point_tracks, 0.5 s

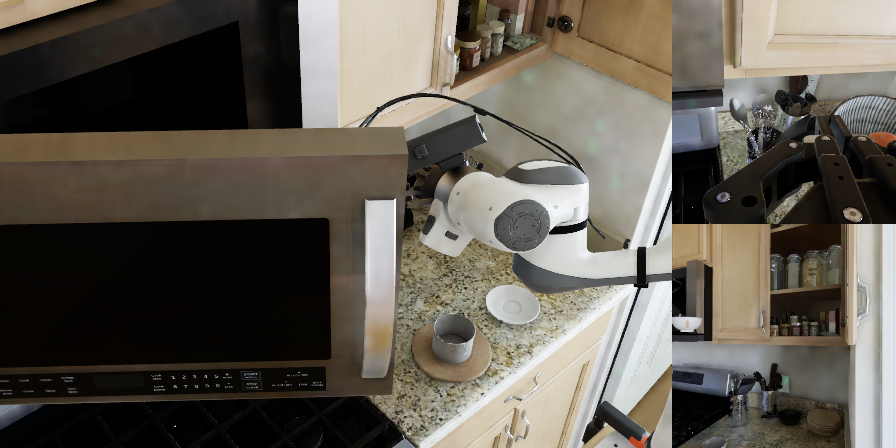R 129 -88 1281, -32 -27 91, 91 -36 21, 8. Camera 1353, 0 -76 -65
0: (445.9, 187.2, 1.172)
1: (406.1, 173.6, 1.278)
2: (421.1, 167.8, 1.284)

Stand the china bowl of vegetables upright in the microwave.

0: (405.2, 175.3, 1.067)
1: (341.0, 173.3, 1.149)
2: (349.3, 165.8, 1.159)
